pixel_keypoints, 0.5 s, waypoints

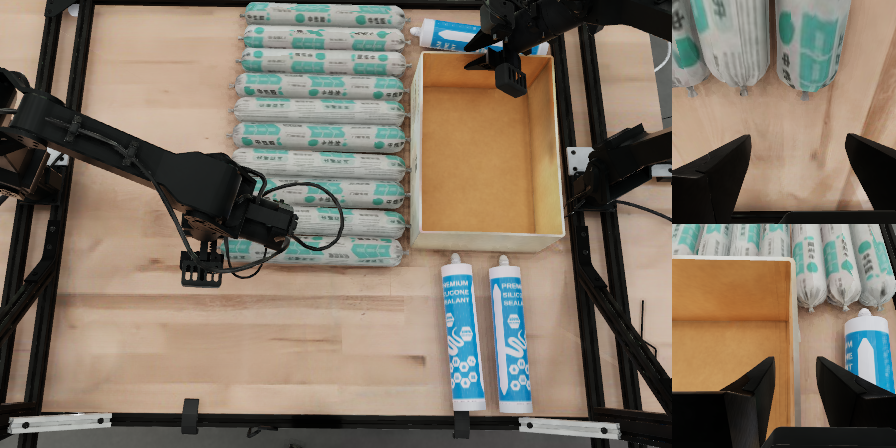R 218 -271 914, -63 17 76, 4 -97 25, 27. L -203 16 865, -25 24 94, -2 97 -25, 62. Camera 915, 1 -25 -97

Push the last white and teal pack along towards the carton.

R707192480639264481638221483 L371486500366557499371475501
